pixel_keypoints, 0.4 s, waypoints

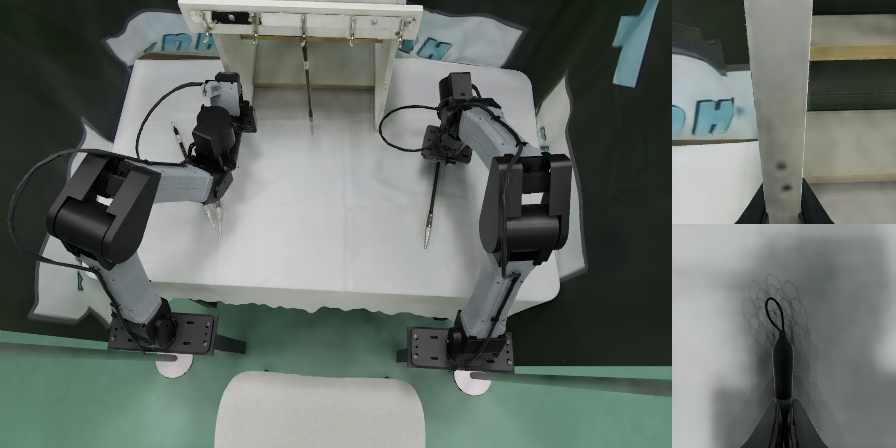R 239 -157 953, 5 12 99, 98 21 -7, 6. L -211 -283 875, 3 -88 47, 100 4 0, 12. Camera 871, 1 -32 -95

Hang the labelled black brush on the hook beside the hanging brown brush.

R598368328592359344601362343 L392366500407300500395300500
